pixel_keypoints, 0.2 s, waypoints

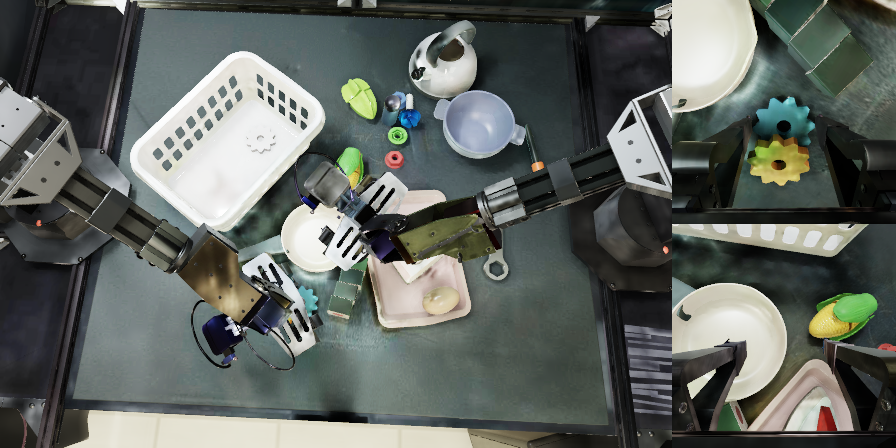R 10 -19 836, -36 -19 91, 61 -79 8, 64. L -55 124 835, 21 17 96, 51 82 -26, 52. Camera 848, 0 -31 -95

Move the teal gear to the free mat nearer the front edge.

R538504500 L439636463470650473460624461
